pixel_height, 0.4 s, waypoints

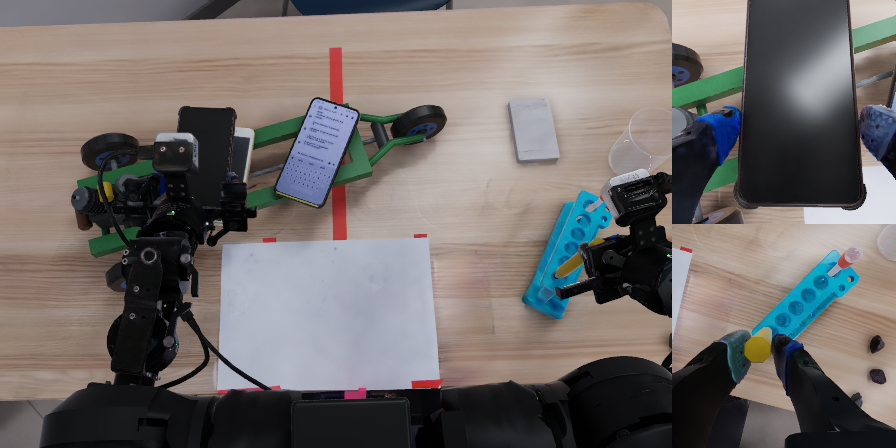R 270 691 209, -17 85 50, 95 1 30, 13. L -190 752 323, 0 65 76, 100 3 -3, 75. Camera 890, -2 94 33, 100 2 0

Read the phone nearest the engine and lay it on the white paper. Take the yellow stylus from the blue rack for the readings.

R581218242510494504487 L181172163502514505459
